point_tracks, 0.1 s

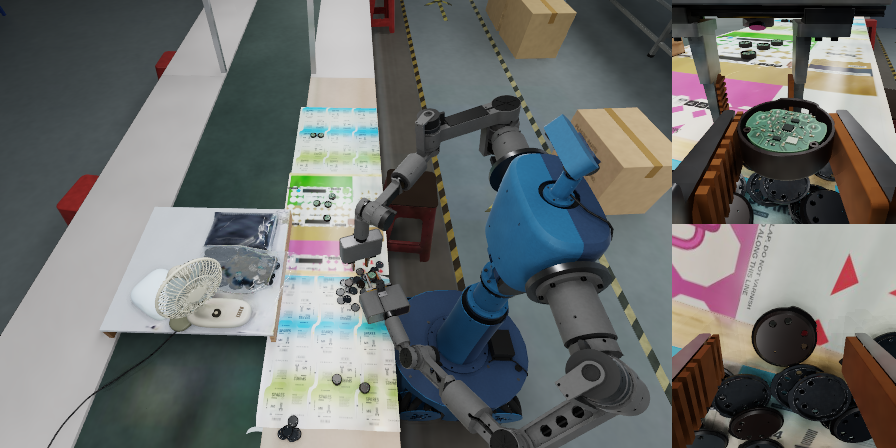R 83 144 1280, 2 66 75, 95 -24 19, 42. L 120 174 1215, -27 -67 69, 96 -22 16, 29. Camera 1124, 0 -63 -78
0: (360.9, 244.1, 1.190)
1: (351.4, 267.7, 1.275)
2: (368.0, 263.0, 1.286)
10: (385.6, 306.6, 1.132)
11: (379.2, 274.9, 1.219)
12: (365.4, 278.5, 1.211)

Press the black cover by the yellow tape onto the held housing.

0: (360.9, 244.8, 1.192)
1: (351.3, 268.3, 1.277)
2: (368.1, 263.6, 1.289)
10: (385.6, 306.6, 1.132)
11: (378.0, 275.2, 1.219)
12: (366.6, 278.2, 1.212)
